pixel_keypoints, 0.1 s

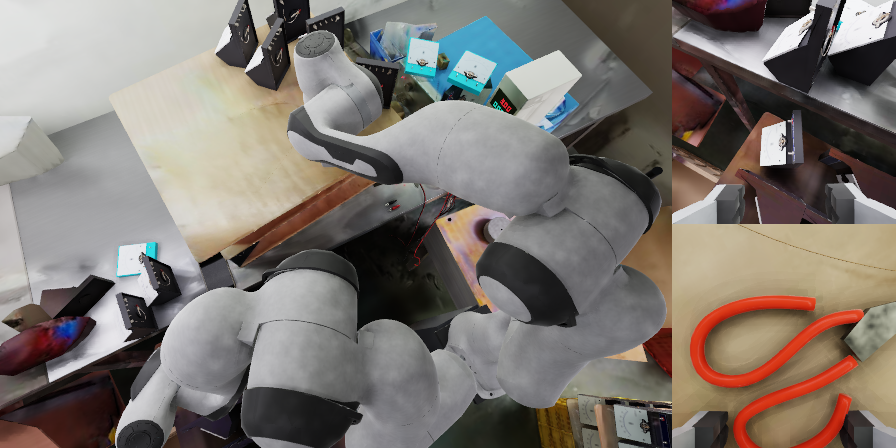R -6 -206 830, 10 33 94, 3 -94 33, 63. L -411 368 812, -34 7 94, 58 -77 27, 46. Camera 1014, 0 -33 -94

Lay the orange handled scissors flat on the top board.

R490326499497394500497355497 L321760500340709501318750499
